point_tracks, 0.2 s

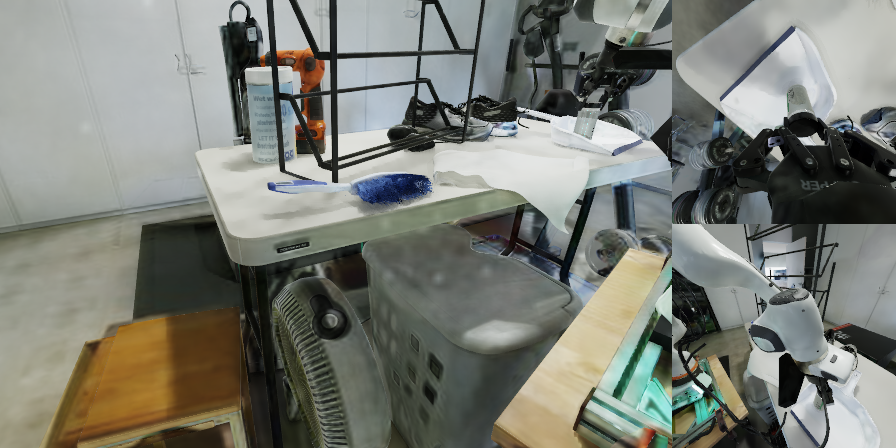R 683 -317 985, 1 67 74, -100 0 2, 50. Camera 253, -1 -90 -43
0: (614.7, 61.4, 0.896)
1: (603.2, 106.0, 0.984)
2: (576.8, 106.1, 0.985)

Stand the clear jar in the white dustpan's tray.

0: (613.3, 64.2, 0.904)
1: (594.6, 108.0, 0.993)
2: (583.3, 108.0, 0.994)
